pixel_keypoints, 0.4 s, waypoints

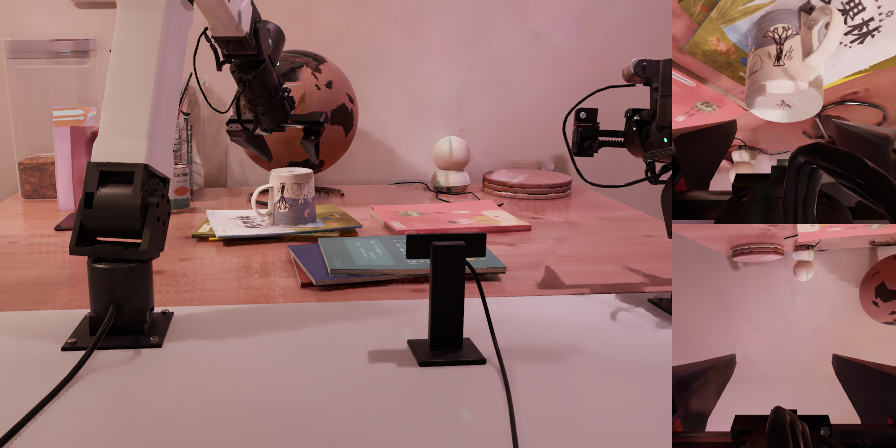R 367 -119 978, -10 -15 98, -99 -3 -10, 88. L -72 -107 1188, 29 65 70, -89 -8 44, 85. Camera 296, 0 -97 -24

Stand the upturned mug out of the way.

L431362507425438508484447508
